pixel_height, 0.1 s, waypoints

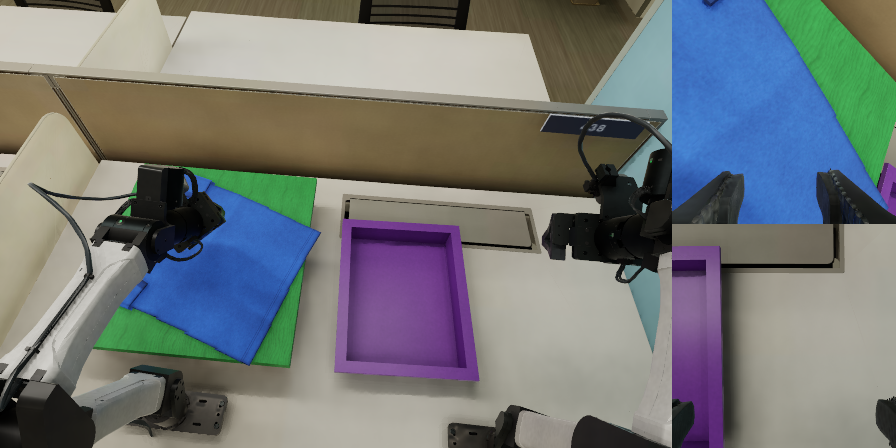R 400 543 328, 4 89 46, 100 0 -8, 81. L -227 661 444, 19 74 64, 79 -50 35, 32. Camera 858, 2 84 55, 100 -3 0

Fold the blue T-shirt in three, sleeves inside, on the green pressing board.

R577242315500500500501 L225238187494519508501
